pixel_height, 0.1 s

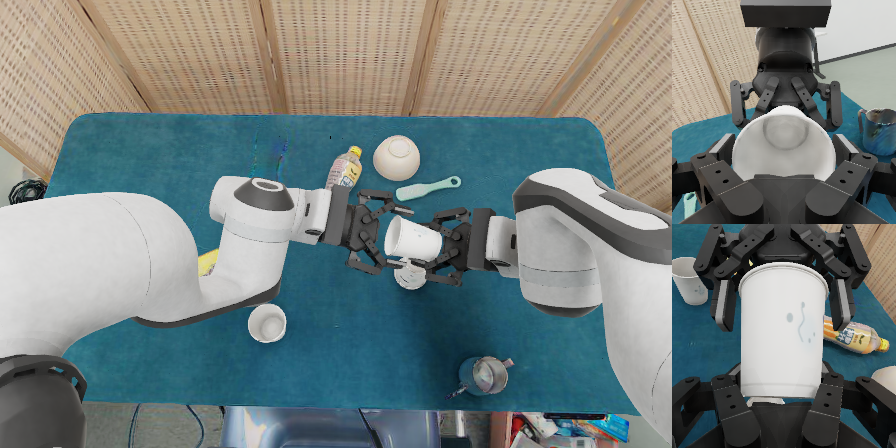R 145 695 253, -75 60 27, 18 -21 96, 50. L 116 661 252, 96 26 -12, -18 20 -96, 85. Camera 867, -1 92 39, 100 1 0

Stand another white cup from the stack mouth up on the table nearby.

R418245172500500500501 L405239205500501500501
